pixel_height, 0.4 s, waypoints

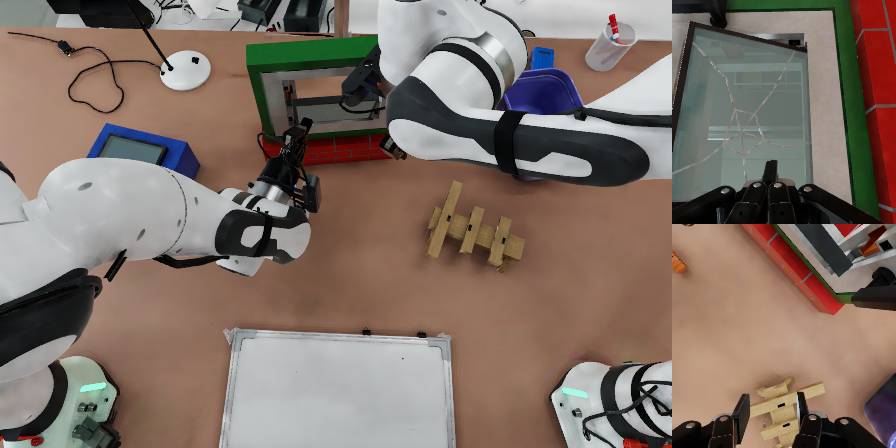R 138 655 427, 14 99 6, 60 -13 79, 45. L -59 750 540, 37 -2 93, 0 100 2, 0. Camera 927, 1 93 38, 100 -1 0

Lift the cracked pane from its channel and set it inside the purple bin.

R378122286520462497500 L307126174499500501499
